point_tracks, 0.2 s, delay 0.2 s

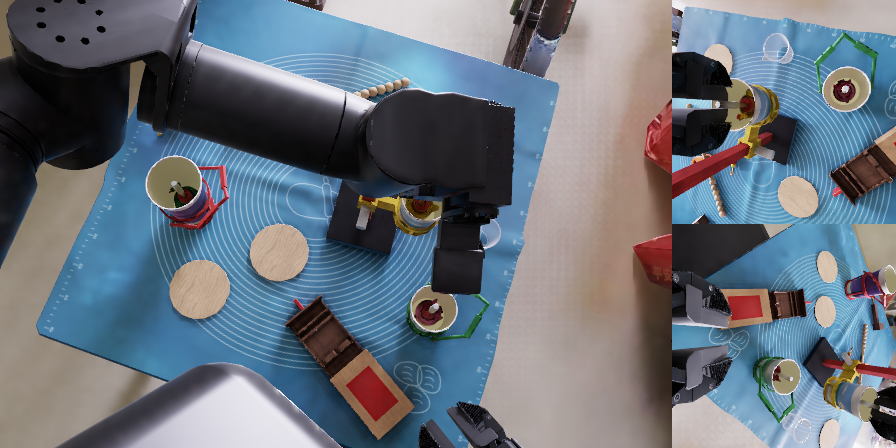R 138 252 773, -33 -35 88, 87 -48 14, 21. L 122 -44 797, -4 6 100, -100 -7 -3, 9. Camera 941, 0 -28 -96
0: (498.6, 492.0, 0.668)
1: (431.2, 431.1, 0.770)
2: (458.6, 414.0, 0.776)
10: (450.0, 177.9, 0.678)
11: (418.5, 189.5, 0.797)
12: (440.4, 191.0, 0.798)

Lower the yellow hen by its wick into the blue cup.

0: (498.5, 491.9, 0.668)
1: (430.8, 431.2, 0.770)
2: (458.9, 413.7, 0.776)
10: (447.0, 181.4, 0.687)
11: (419.5, 192.8, 0.806)
12: (434.5, 193.8, 0.807)
